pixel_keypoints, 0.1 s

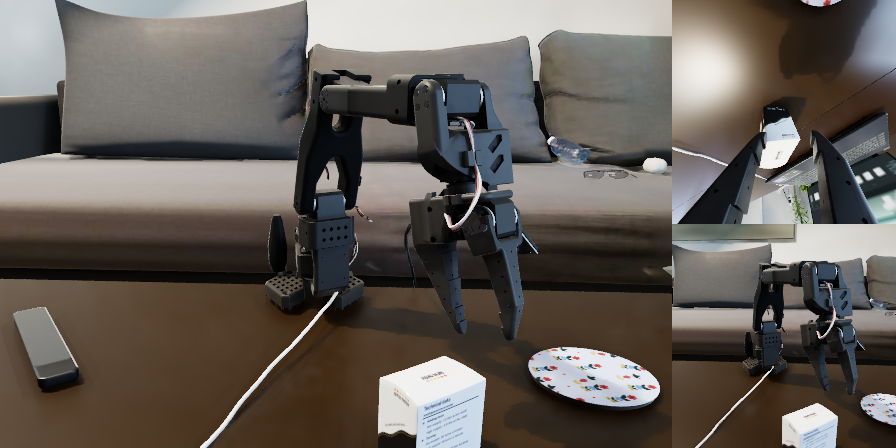R 102 66 394, 10 99 4, 75 -5 -66, 29. Camera 240, 0 -97 -24

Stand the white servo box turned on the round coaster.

R631383500612638503684645496
